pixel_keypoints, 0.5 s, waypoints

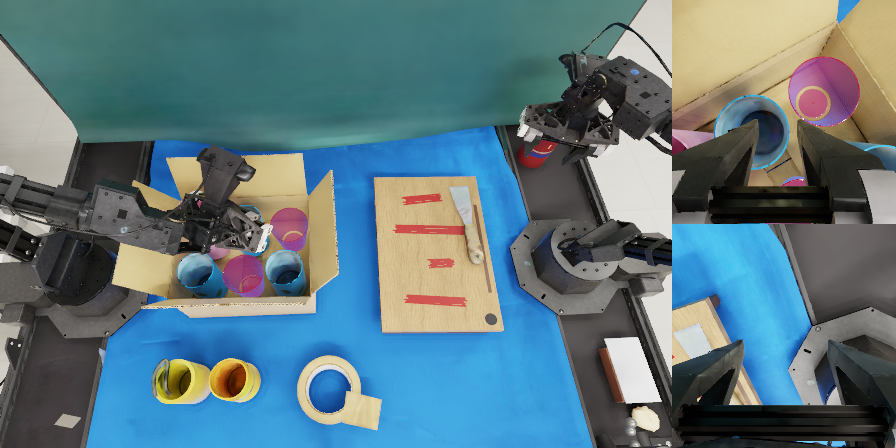R 394 -130 770, 4 37 93, 95 26 -14, 59. L -157 -15 746, 31 -14 94, 88 41 -23, 28. Camera 817, -1 -45 -89

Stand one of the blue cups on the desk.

R742337500687388500733404499 L376498493424489494405475492
